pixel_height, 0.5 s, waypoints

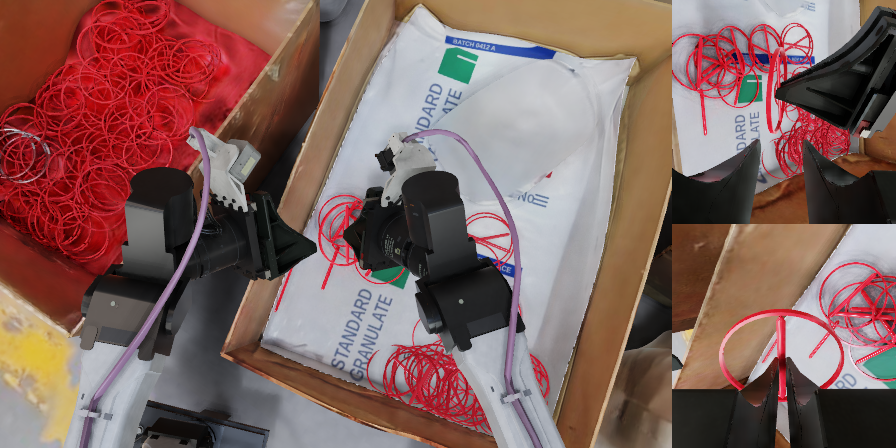R 21 739 120, -53 69 50, 84 49 22, 5. L -47 690 100, 75 53 40, 65 -69 -30, 32. Camera 1097, 0 98 17, 100 0 0

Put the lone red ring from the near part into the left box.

R353231360500500500495 L307243390497498502501
